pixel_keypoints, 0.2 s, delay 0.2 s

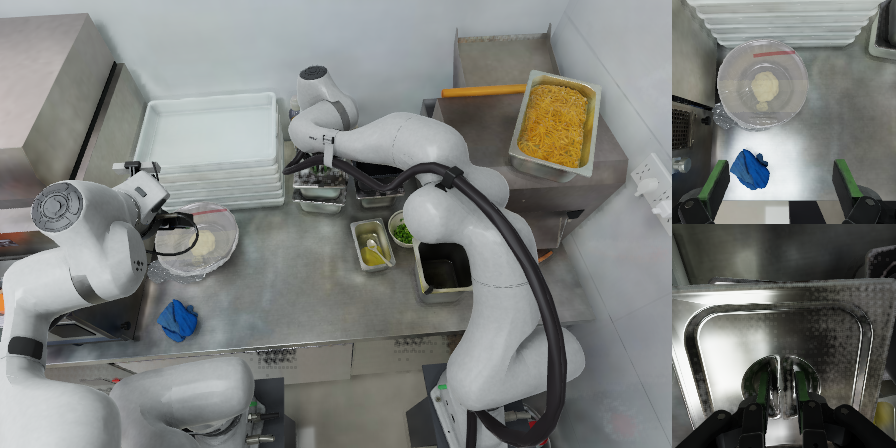R -49 -183 1193, 2 53 85, 100 1 -2, 25. L -376 3 836, -3 8 100, 100 -8 3, 91. Camera 1099, -2 -53 -85

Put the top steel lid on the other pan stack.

R483373499482414499488414499
